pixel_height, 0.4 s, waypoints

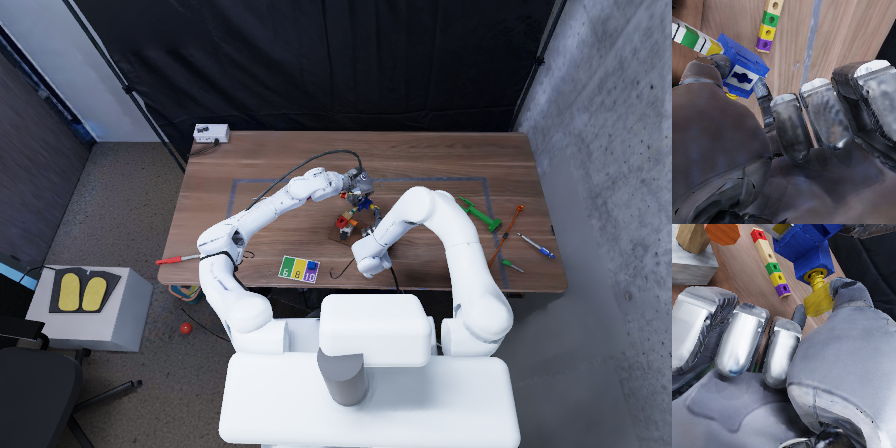R 114 1218 717, -29 -5 96, -8 -99 -8, 30, tips -52 -146 239, -50 -187 240, -25 -147 137, -3 -149 133, 15 -155 126. L 56 1181 744, -19 96 20, 67 -2 74, 25, tips -71 149 226, -72 185 227, -35 153 129, -16 156 127, 5 164 120. Camera 1321, -2 88 48, 100 2 0

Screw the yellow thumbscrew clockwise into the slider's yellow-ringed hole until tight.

R374212104501499500470t500500500i500500500 L360201140499501500475t500500500i500500500r500500500
